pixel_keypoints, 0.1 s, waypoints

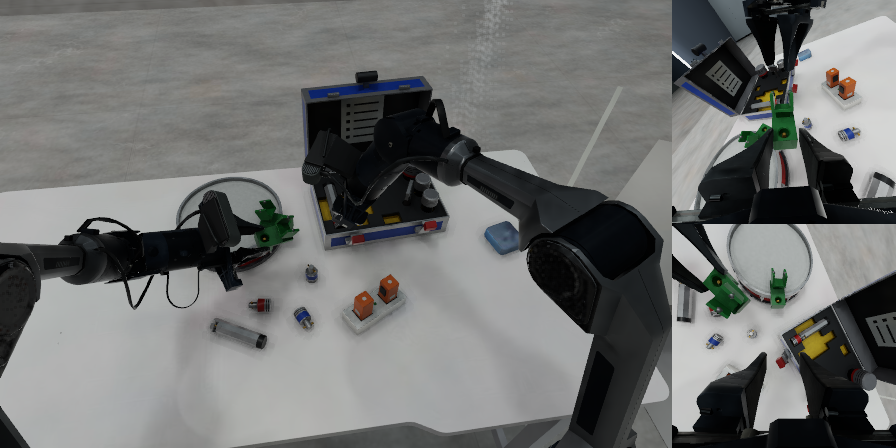R 15 -32 765, -33 37 87, 35 -81 48, 40. L -126 25 751, 72 -8 69, 37 89 -28, 32. Camera 723, 2 -65 -76

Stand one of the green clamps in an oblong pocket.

R535420495499498489507449494 L354538499425532506421515494
